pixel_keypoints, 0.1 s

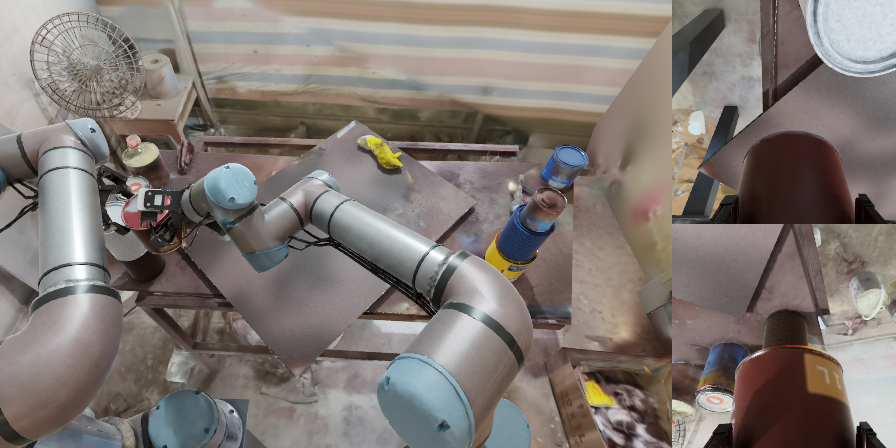R -371 -4 872, -67 19 72, -36 76 -54, 84. L -448 -18 878, 59 47 66, 2 -82 57, 81. Camera 1061, 3 -57 -82

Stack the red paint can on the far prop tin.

R339465484332459483304509487 L228429483291449482277500486
